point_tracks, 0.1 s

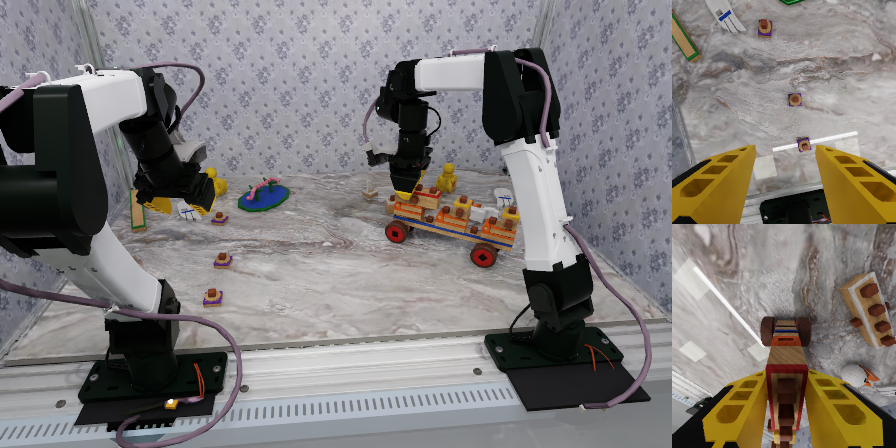R 159 -74 908, 2 88 47, 49 -42 77, 31. L -270 -29 739, 5 62 78, 99 5 -11, 59. Camera 510, 0 -87 -50
0: (412.3, 136.8, 0.851)
1: (404.2, 194.7, 0.889)
2: (412.4, 186.3, 0.928)
10: (158.3, 157.8, 0.645)
11: (205.8, 208.9, 0.734)
12: (163.6, 206.8, 0.743)

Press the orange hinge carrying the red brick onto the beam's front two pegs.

0: (411.7, 145.0, 0.860)
1: (407.1, 199.9, 0.906)
2: (410.2, 196.8, 0.921)
10: (158.3, 157.8, 0.645)
11: (205.8, 209.0, 0.734)
12: (163.8, 206.8, 0.743)
